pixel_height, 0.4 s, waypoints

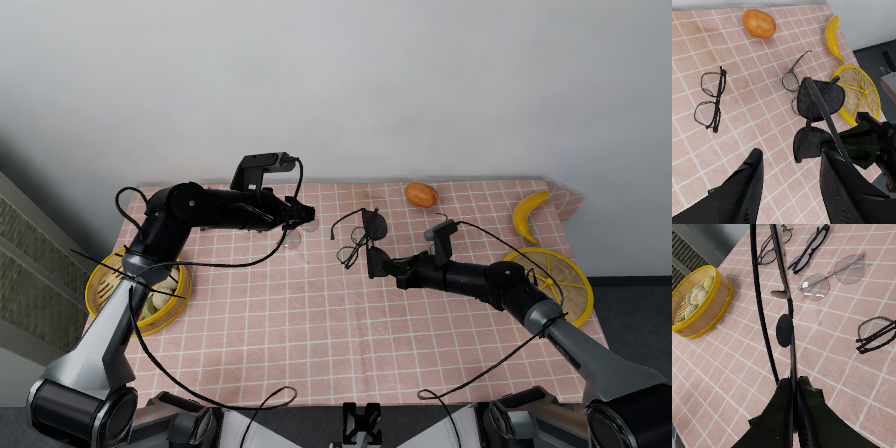R 97 712 380, -76 49 42, 64 50 58, 3. L -67 573 409, 66 64 39, 75 -52 -42, 32. Camera 923, -1 83 56, 100 1 0

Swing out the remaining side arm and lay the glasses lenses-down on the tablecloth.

R391271220457526527497 L331234291513492507501
